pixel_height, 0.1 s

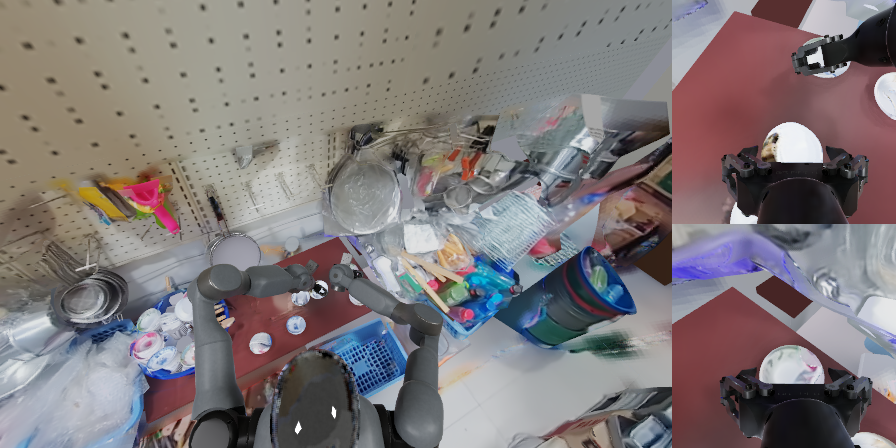R 94 1232 786, 20 79 59, 95 0 -32, 102. L -52 1236 692, 28 89 36, 79 1 -62, 98. Camera 1245, 1 75 66, 100 -2 0

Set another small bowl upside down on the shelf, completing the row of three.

R350270015500499500471 L320287013499500500504
